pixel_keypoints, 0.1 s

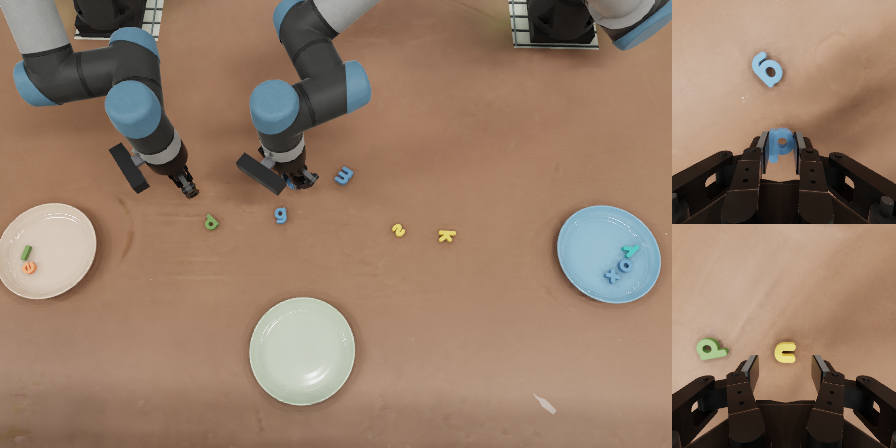R -306 -87 1088, 2 32 95, -57 -77 27, 48. L -89 -92 1093, 2 32 95, -81 -55 21, 22. Camera 1055, -2 -32 -95

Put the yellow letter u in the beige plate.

R333400511359456510345422509 L453390486456426486463434490
